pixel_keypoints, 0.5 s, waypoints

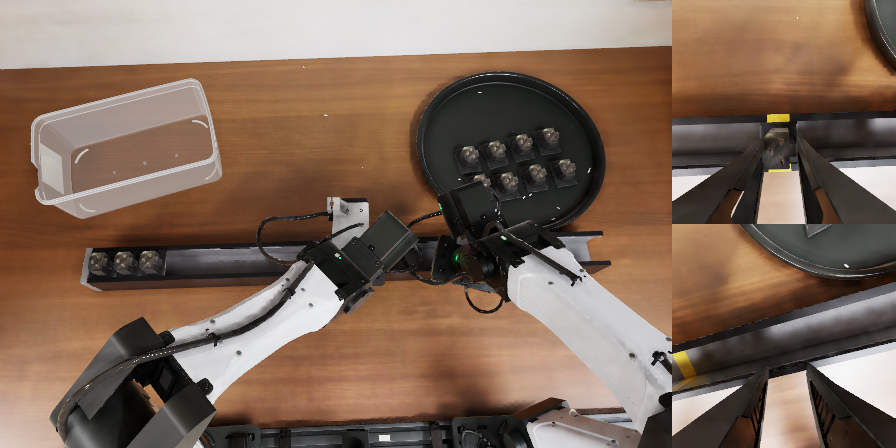R 198 69 745, 4 14 99, 97 23 -7, 42. L 21 50 749, 2 -12 99, 100 -3 -2, 29. Camera 792, -1 -36 -93

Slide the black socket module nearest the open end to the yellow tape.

R641557491602554494643568492 L524564455540531461501534460
